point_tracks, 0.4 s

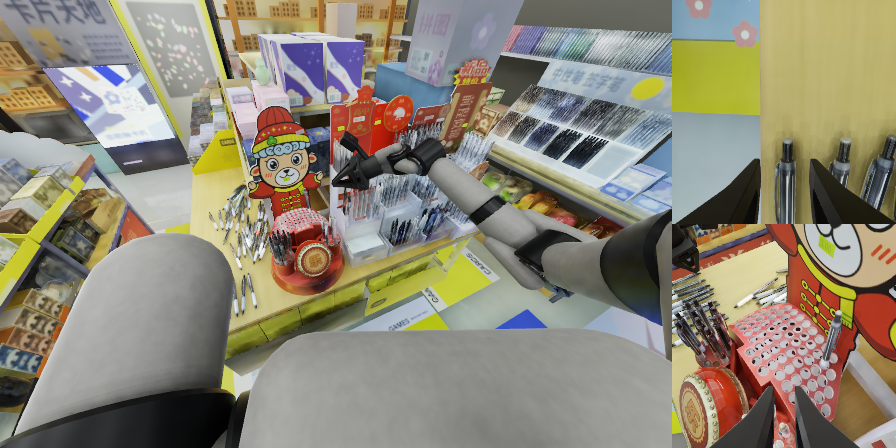R 0 -119 608, -85 29 43, 13 -69 71, 10. L -477 216 680, -15 60 79, 90 -25 36, 25. Base. Camera 676, 2 -71 -71
0: (375.1, 165.3, 0.556)
1: (335.4, 185.4, 0.597)
2: (336.7, 179.5, 0.619)
10: (169.7, 276.2, 0.585)
11: (195.4, 288.7, 0.688)
12: (179.2, 293.8, 0.672)
base: (0.000, 0.000, 0.000)

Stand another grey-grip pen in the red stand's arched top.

0: (375.1, 165.3, 0.556)
1: (335.4, 185.5, 0.597)
2: (336.7, 179.5, 0.619)
10: (170.5, 276.6, 0.587)
11: (196.1, 288.9, 0.690)
12: (179.7, 294.1, 0.674)
